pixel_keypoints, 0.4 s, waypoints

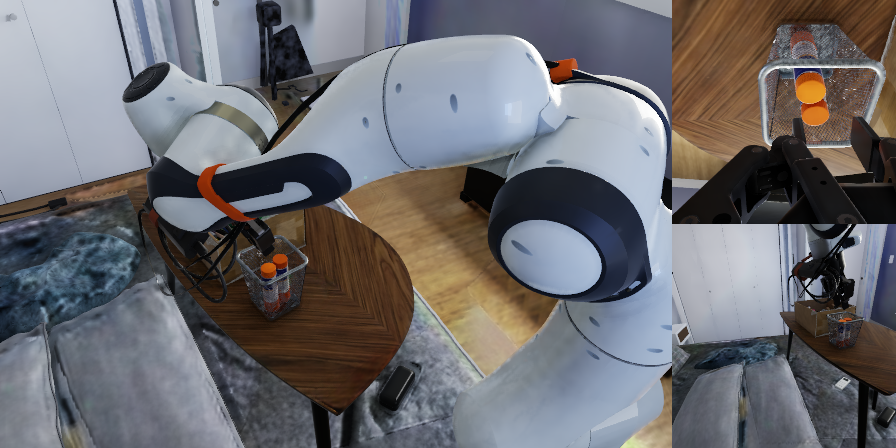R -125 30 896, 27 58 77, -63 -50 60, 39. Camera 739, 1 -78 -62

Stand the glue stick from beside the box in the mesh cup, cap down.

R394448486433533487415508485
